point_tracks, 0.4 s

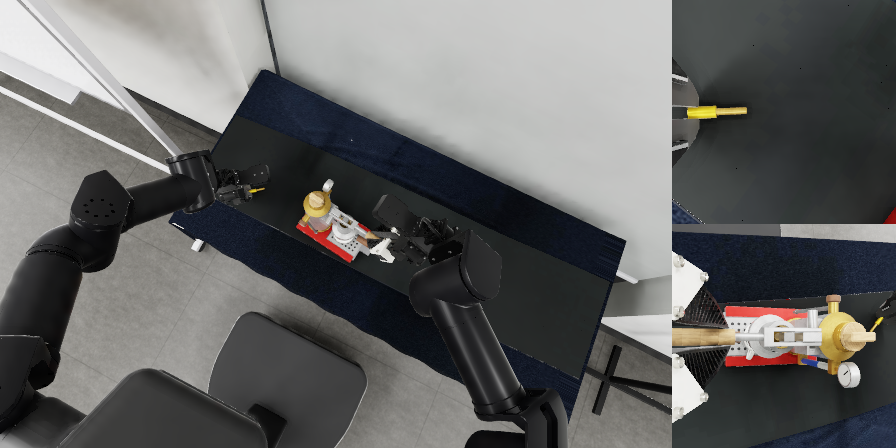R 96 34 984, -33 0 94, 56 -81 20, 18. L -268 -100 1217, 15 2 99, 20 98 -5, 10. Camera 1174, -1 -25 -97
0: (397.8, 239.7, 0.871)
1: (370.4, 244.1, 0.981)
2: (378.7, 231.6, 0.988)
10: (232.8, 186.8, 1.098)
11: (249.7, 196.0, 1.216)
12: (247.8, 186.6, 1.218)

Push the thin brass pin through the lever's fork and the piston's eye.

0: (397.9, 239.8, 0.871)
1: (372.4, 241.2, 0.982)
2: (376.8, 234.6, 0.986)
10: (229.1, 182.2, 1.065)
11: (246.6, 190.4, 1.183)
12: (245.3, 183.9, 1.184)
